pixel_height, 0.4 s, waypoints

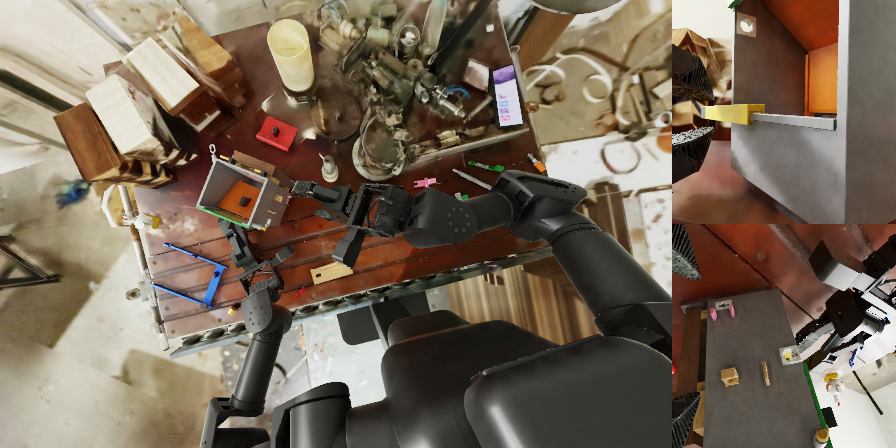R -101 569 60, -80 58 13, -49 -77 41, 95. L -331 641 35, -48 3 88, 2 100 -2, 25. Camera 700, -1 100 0, 100 1 0

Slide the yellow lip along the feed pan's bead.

R300202130500500500501 L217216055473524495501
